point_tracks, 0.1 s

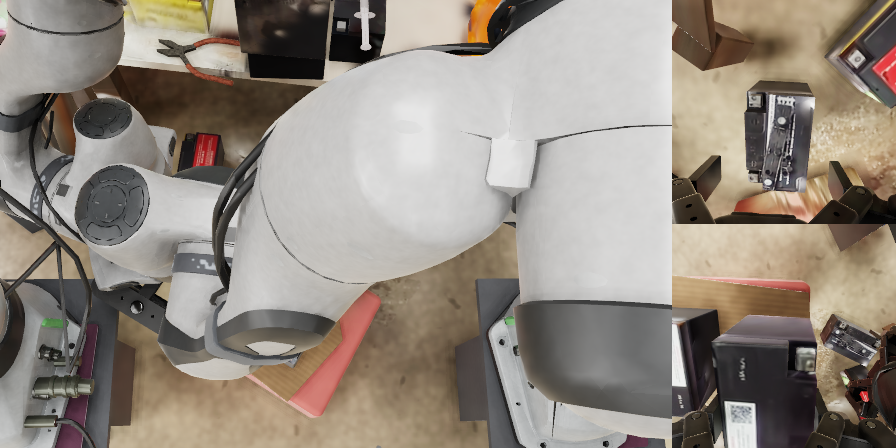R -161 57 879, 6 21 98, -86 -48 16, 66. L -280 11 1120, 1 40 92, 81 -54 23, 88. Camera 1216, 7 -29 -95
0: (190.6, 251.7, 0.761)
1: (242.7, 282.6, 0.872)
2: (188.9, 251.2, 0.885)
10: (152.7, 200.0, 1.010)
11: (198.7, 213.5, 1.132)
12: (143.7, 248.1, 1.108)

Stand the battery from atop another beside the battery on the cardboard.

0: (201.4, 258.8, 0.765)
1: (239.2, 281.5, 0.878)
2: (210.4, 264.6, 0.886)
10: (154.5, 203.3, 1.023)
11: (199.9, 216.5, 1.145)
12: (145.0, 250.3, 1.121)
